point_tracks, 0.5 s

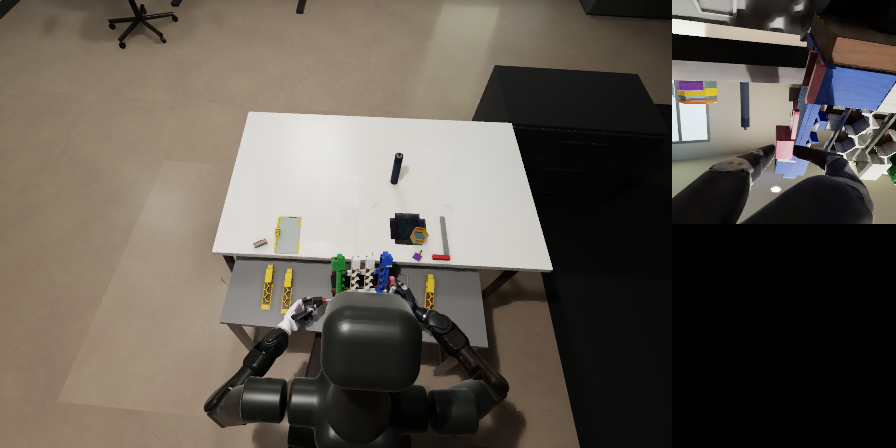R 203 203 1317, -19 -75 63, -98 18 -8, 14, tips -10 90 171, -11 127 185, -17 88 124, -37 96 123, -56 103 119. L -65 280 1321, 93 -36 1, -15 -37 92, 21, tips -10 98 165, -12 147 168, 6 108 114, 22 106 114, 43 109 112. Camera 1281, 1 -53 -85
0: (402.7, 310.6, 1.241)
1: (397.1, 279.6, 1.318)
2: (387.9, 281.4, 1.315)
3: (-0.010, 0.090, 0.171)
4: (-0.011, 0.127, 0.185)
5: (-0.017, 0.088, 0.124)
6: (-0.037, 0.096, 0.123)
7: (-0.056, 0.103, 0.119)
10: (287.0, 313.9, 1.319)
11: (317.4, 298.5, 1.339)
12: (318.6, 304.9, 1.302)
13: (-0.010, 0.098, 0.165)
14: (-0.012, 0.147, 0.168)
15: (0.006, 0.108, 0.114)
16: (0.022, 0.106, 0.114)
17: (0.043, 0.109, 0.112)

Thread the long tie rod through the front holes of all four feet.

0: (402.6, 310.6, 1.241)
1: (395.2, 279.9, 1.317)
2: (389.8, 281.0, 1.316)
4: (-0.011, 0.126, 0.185)
10: (289.1, 313.4, 1.328)
11: (319.7, 300.2, 1.331)
12: (320.3, 304.0, 1.314)
13: (-0.010, 0.097, 0.165)
